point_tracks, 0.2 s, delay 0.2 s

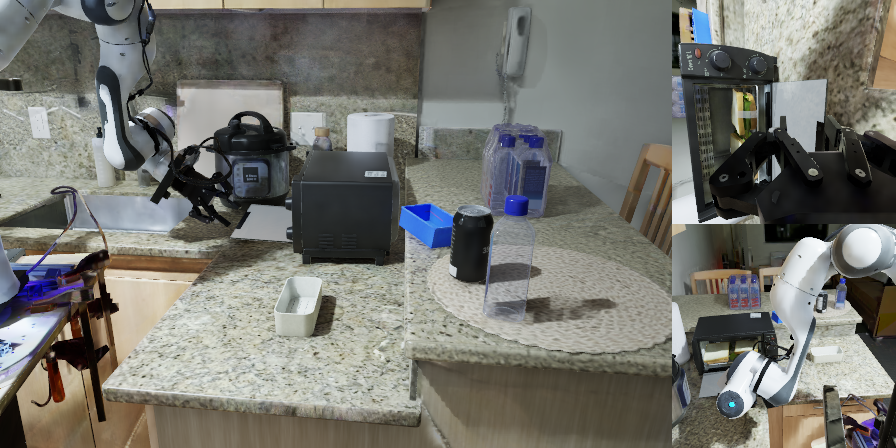R -268 -24 1370, 80 59 -4, -56 78 28, 49. Camera 512, 0 -94 -33
0: (194.5, 187.1, 1.375)
1: (238.5, 204.0, 1.360)
2: (224.8, 225.2, 1.379)

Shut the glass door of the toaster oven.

0: (194.5, 195.5, 1.358)
1: (237.6, 216.3, 1.344)
2: (222.3, 236.3, 1.364)
